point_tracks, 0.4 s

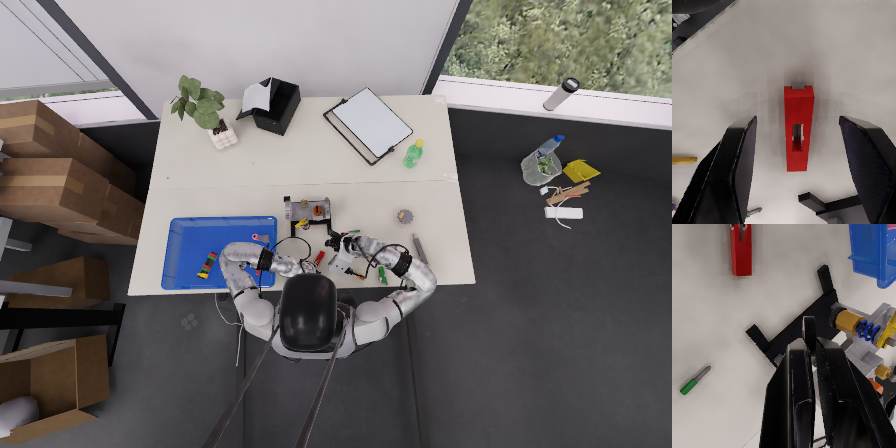R -17 61 929, -56 0 83, -74 -46 -49, 5. L -84 160 1016, 12 8 99, -87 -47 14, 46. Camera 1053, 1 -30 -95
0: (353.6, 245.4, 0.829)
1: (333.5, 244.9, 0.935)
2: (327.5, 241.5, 0.923)
10: (303.9, 273.5, 0.897)
11: (303.5, 265.8, 1.020)
12: (320.0, 275.2, 1.011)

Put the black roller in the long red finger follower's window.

0: (353.6, 245.4, 0.829)
1: (332.9, 244.5, 0.934)
2: (328.2, 241.8, 0.924)
10: (305.3, 272.3, 0.918)
11: (304.6, 264.6, 1.042)
12: (320.9, 273.9, 1.033)
